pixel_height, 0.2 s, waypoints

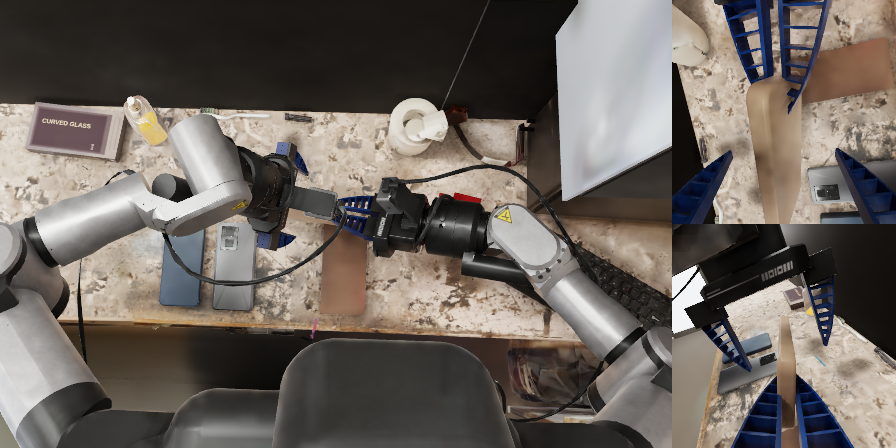R -5 1021 219, -93 29 21, 28 21 94, 11. L -67 1027 233, 32 95 5, -19 12 -97, 101. Camera 1164, 0 98 19, 100 0 0

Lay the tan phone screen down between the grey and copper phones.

R334211141455515509489 L295204134500500500501
